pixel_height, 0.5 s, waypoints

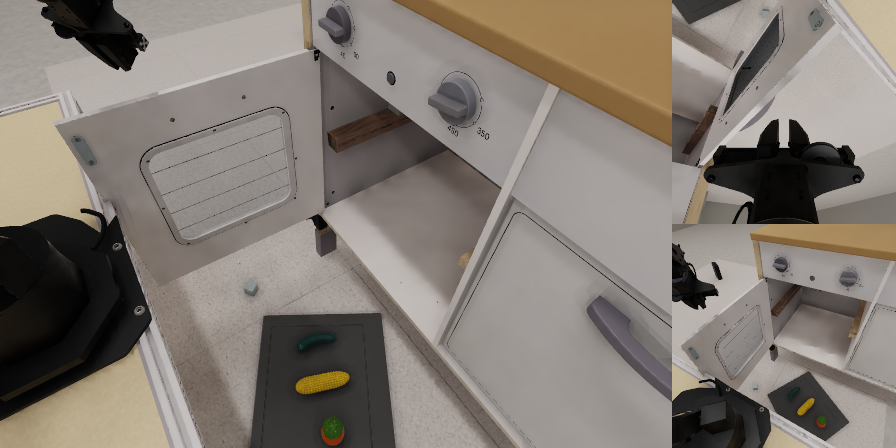R -237 211 422, 11 89 43, -95 -3 31, 10. Camera 742, 0 76 65, 100 0 0

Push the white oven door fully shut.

R120079495476490504490
